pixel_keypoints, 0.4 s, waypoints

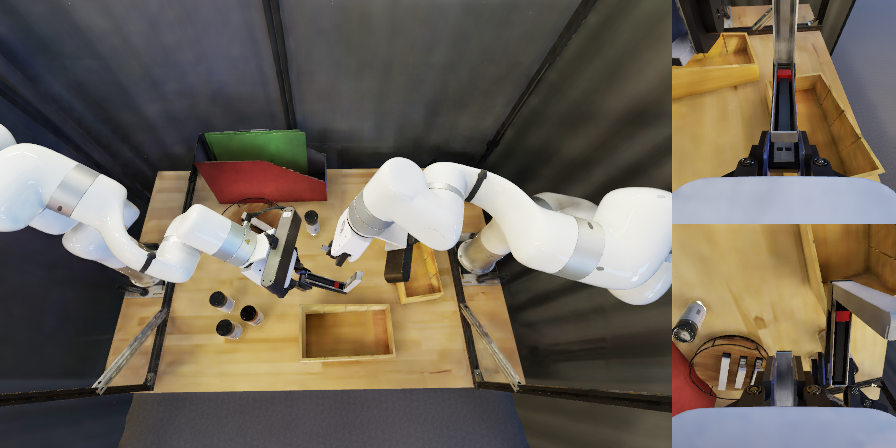R -2 59 700, -35 42 84, -21 84 -50, 12. L -71 136 740, 68 47 56, -18 85 -50, 23. Camera 1002, 0 -43 -90

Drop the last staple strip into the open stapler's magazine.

R512553483492573480491585489 L430554497469591505471579489
